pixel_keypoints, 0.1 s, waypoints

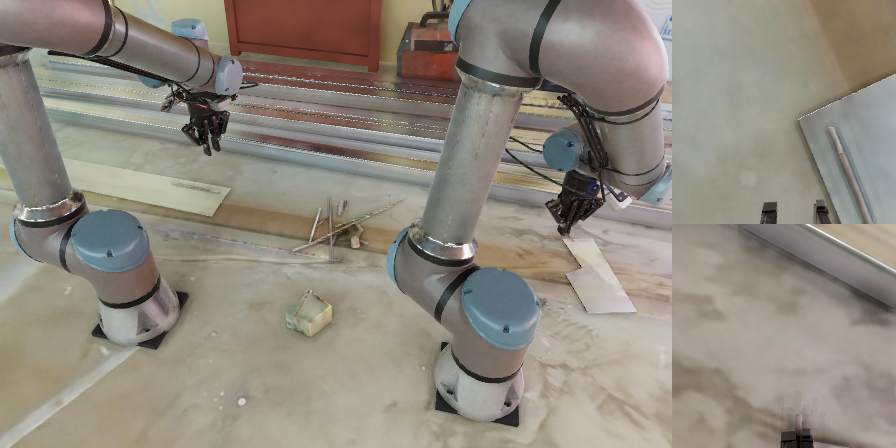R 529 12 1150, 1 76 65, 98 -12 13, 5. L -325 -197 1298, 0 76 65, -64 50 -58, 24. Camera 795, 0 -76 -65

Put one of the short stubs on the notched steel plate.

R765461475743524478751524476 L368325500371392502382383498
